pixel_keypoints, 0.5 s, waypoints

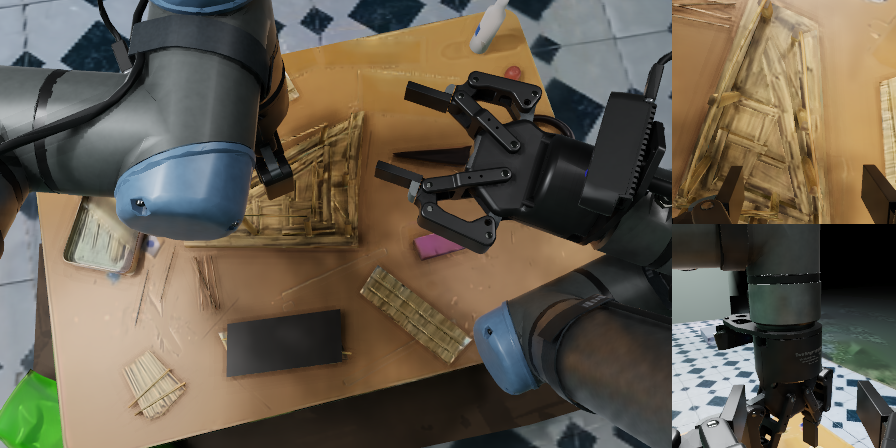R 49 -75 525, -94 -34 10, 35 -90 26, 67. L -78 -73 681, 0 28 96, -41 -88 26, 68. Camera 722, 0 -28 -96

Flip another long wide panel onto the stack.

R706434499542436500580288502 L399198628396248604432329611
